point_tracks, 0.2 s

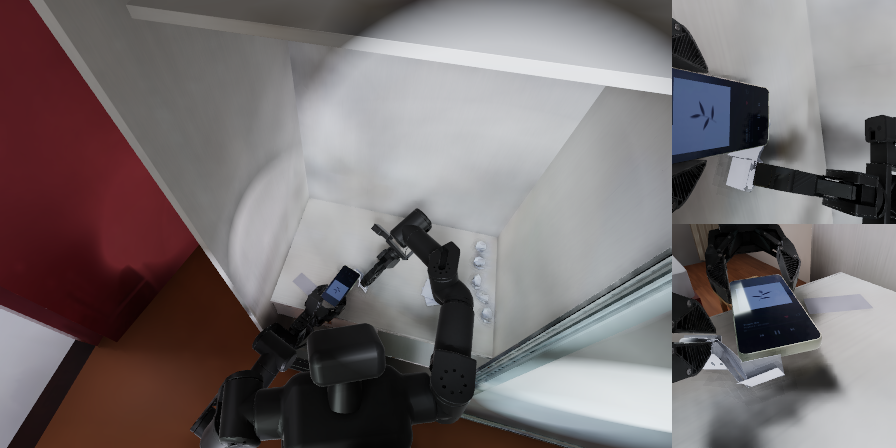R 111 222 1375, -63 72 29, 51 9 86, 9. L -1 256 1364, 53 -41 74, 82 48 -32, 78. Camera 1345, -2 -53 -85
0: (386.9, 260.9, 1.340)
1: (363.9, 283.1, 1.363)
2: (367.2, 282.7, 1.387)
10: (317.6, 311.3, 1.274)
11: (346.7, 299.6, 1.348)
12: (325.1, 285.4, 1.379)

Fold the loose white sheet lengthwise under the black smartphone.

0: (385.3, 265.4, 1.360)
1: (362.4, 286.8, 1.382)
2: (364.6, 286.8, 1.399)
10: (319.7, 308.5, 1.283)
11: (344.0, 294.1, 1.363)
12: (331.4, 285.8, 1.382)
